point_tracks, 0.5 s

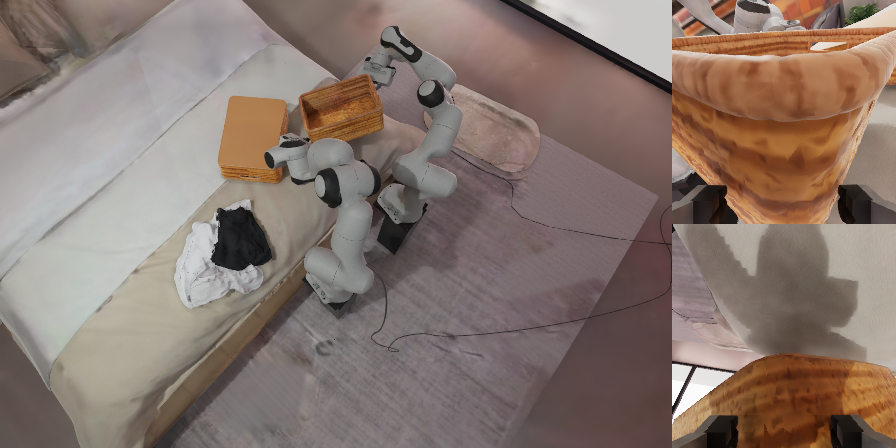R -107 -370 1601, 57 -41 71, -79 -50 34, 52. L 162 -667 1724, -43 89 12, -71 -42 56, 62. Camera 2010, 0 -35 -94
0: (295.5, 149.9, 1.515)
1: (318.7, 146.4, 1.588)
2: (306.6, 139.8, 1.613)
10: (379.8, 65.6, 1.710)
11: (362.6, 87.0, 1.747)
12: (375.4, 90.4, 1.701)

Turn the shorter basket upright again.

0: (305.4, 156.6, 1.576)
1: (324.0, 153.1, 1.665)
2: (313.7, 144.2, 1.669)
10: (374.7, 79.9, 1.753)
11: (355.9, 98.3, 1.785)
12: (369.1, 105.2, 1.762)
